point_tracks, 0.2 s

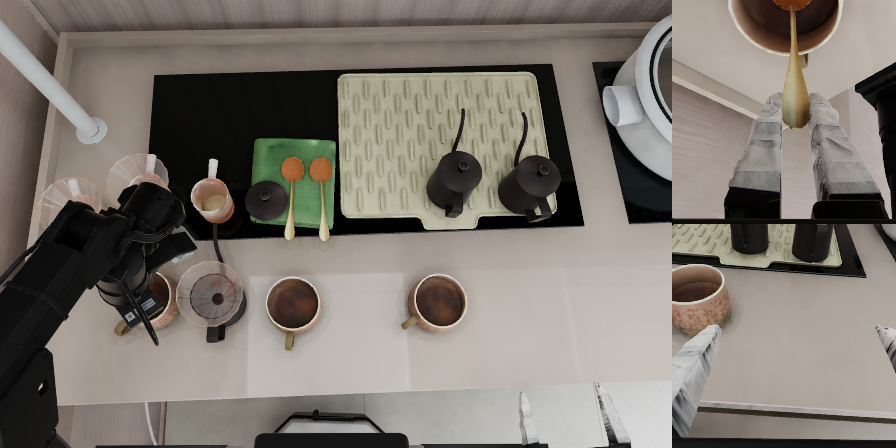R 310 238 682, -7 -89 46, 100 -8 0, 101. L -296 105 707, -30 35 89, 62 78 -10, 17. Camera 853, 1 -30 -95
0: (589.0, 497.5, 0.627)
1: (518.7, 401.1, 0.682)
2: (606.7, 394.4, 0.682)
10: (120.1, 276.5, 0.601)
11: (134.9, 308.4, 0.705)
12: (119.9, 288.0, 0.709)

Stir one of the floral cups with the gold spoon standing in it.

0: (589.0, 497.4, 0.627)
1: (518.6, 401.1, 0.682)
2: (606.7, 394.4, 0.682)
10: (110.6, 267.9, 0.606)
11: (123.1, 297.4, 0.711)
12: (115.0, 286.4, 0.713)
